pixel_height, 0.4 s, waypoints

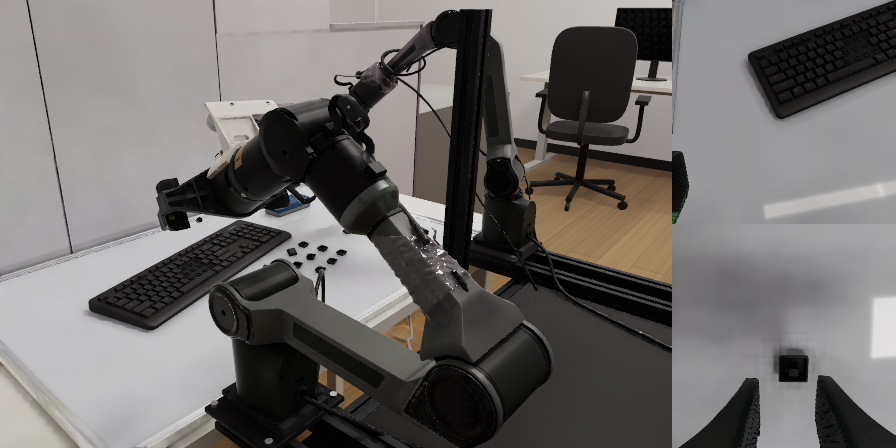R 18 416 1153, -5 100 3, 68 2 73, 25. L -153 227 631, -56 55 62, 76 5 64, 100. Camera 480, 0 36 93, 100 0 0

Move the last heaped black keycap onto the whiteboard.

R347209064499500498499 L208209253500500500500
